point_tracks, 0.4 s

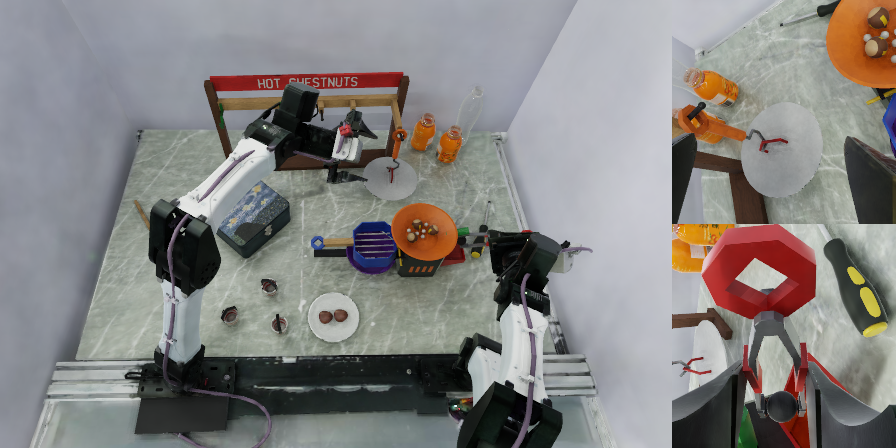R 369 38 939, 26 -45 86, 27 89 38, 32. L 67 -141 866, 95 20 25, -21 98 2, 88. Camera 953, 3 -52 -85
0: (499.6, 268.5, 0.837)
1: (494.1, 230.8, 0.930)
2: (496.7, 250.2, 0.949)
10: (313.3, 143.8, 0.835)
11: (362.0, 182.5, 0.867)
12: (372.7, 133.0, 0.865)

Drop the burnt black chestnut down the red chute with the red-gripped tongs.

0: (492.9, 270.0, 0.844)
1: (488.7, 233.9, 0.938)
2: (490.9, 249.1, 0.954)
10: (313.3, 143.8, 0.835)
11: (362.0, 182.6, 0.867)
12: (372.7, 132.9, 0.865)
